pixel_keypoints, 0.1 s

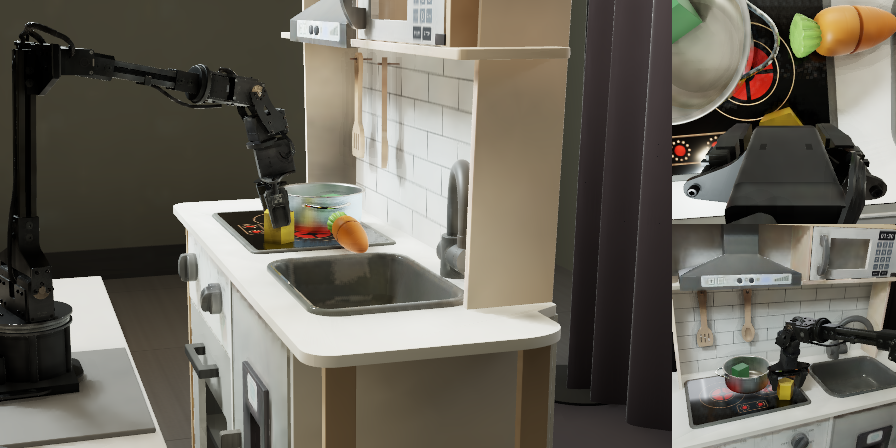R -78 -14 1405, 20 95 24, 21 20 -96, 51. Camera 305, 0 -98 -20

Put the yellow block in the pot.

R421355501439485487443491515
